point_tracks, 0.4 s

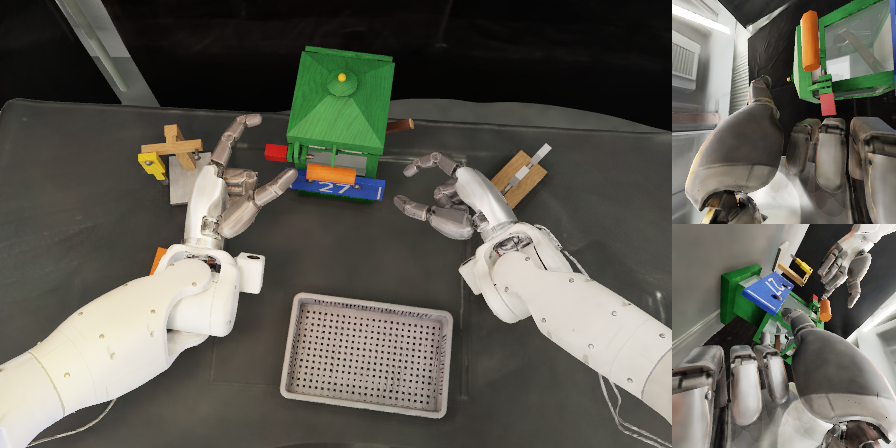R 103 -52 892, -86 -11 49, -36 82 -45, 36, tips -50 -71 199, -48 -118 200, -25 -77 96, -5 -80 91, 13 -87 82. L -75 -88 800, 86 -52 2, -43 -69 58, 94, tips -59 45 197, -62 156 196, -25 77 98, -4 79 93, 14 85 83. Camera 950, 0 -30 -95
0: (487.7, 195.6, 0.833)
1: (412.4, 173.3, 0.905)
2: (400.5, 203.9, 0.879)
3: (-0.050, -0.071, 0.199)
4: (-0.048, -0.118, 0.200)
5: (-0.025, -0.077, 0.096)
6: (-0.005, -0.080, 0.091)
7: (0.013, -0.087, 0.082)
10: (199.3, 203.9, 0.798)
11: (262.6, 130.1, 0.833)
12: (295.6, 185.2, 0.767)
13: (-0.059, 0.045, 0.197)
14: (-0.062, 0.156, 0.196)
15: (-0.025, 0.077, 0.098)
16: (-0.004, 0.079, 0.093)
17: (0.014, 0.085, 0.083)

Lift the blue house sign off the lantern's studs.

0: (481.5, 189.0, 0.830)
1: (409.5, 175.7, 0.912)
2: (400.3, 205.0, 0.893)
3: (-0.049, -0.073, 0.199)
4: (-0.047, -0.115, 0.199)
